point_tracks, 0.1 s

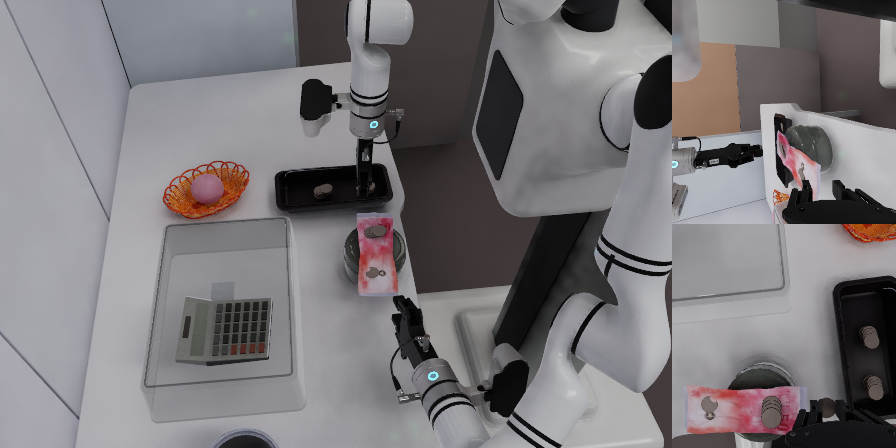R 48 -64 1007, 0 65 76, -1 -76 65, 22. L 100 137 877, -21 -48 85, -1 87 49, 30. Camera 855, 0 -65 -76
0: (365.3, 137.8, 0.916)
1: (363.0, 197.0, 0.994)
2: (362.2, 180.2, 1.021)
10: (426.2, 363.8, 0.775)
11: (398.4, 323.5, 0.890)
12: (400.4, 298.3, 0.865)

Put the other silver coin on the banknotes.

0: (366.8, 148.0, 0.900)
1: (364.3, 206.7, 0.978)
2: (363.5, 190.9, 1.003)
10: (426.2, 363.7, 0.775)
11: (398.4, 323.5, 0.889)
12: (400.4, 298.3, 0.865)
